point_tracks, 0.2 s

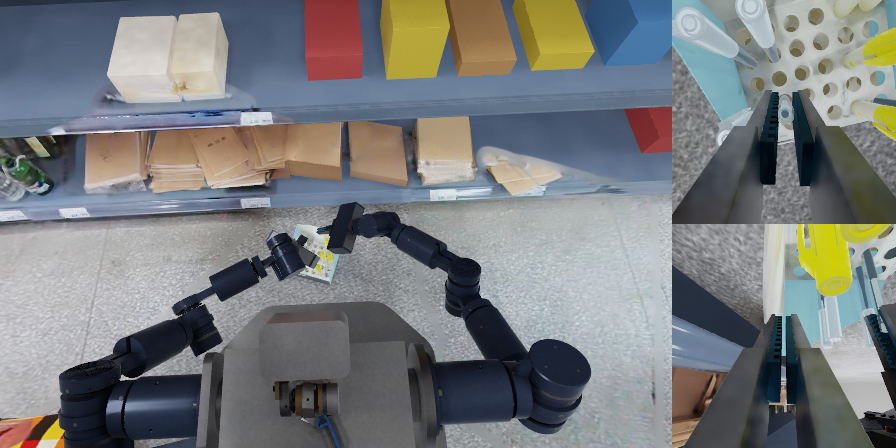R -52 25 1388, -67 9 73, -28 88 -37, 3. L -117 101 1385, 12 18 98, 86 47 -19, 8. Camera 1445, -2 -39 -92
0: (345.3, 228.3, 1.300)
1: (321.8, 228.3, 1.392)
2: (319.8, 234.3, 1.384)
10: (293.5, 249.8, 1.268)
11: (304.9, 256.1, 1.383)
12: (297.8, 252.0, 1.388)

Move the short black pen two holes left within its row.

0: (345.3, 228.3, 1.300)
1: (321.7, 228.7, 1.392)
2: (319.9, 233.9, 1.384)
10: (294.0, 251.1, 1.276)
11: (304.7, 256.7, 1.391)
12: (299.0, 253.4, 1.396)
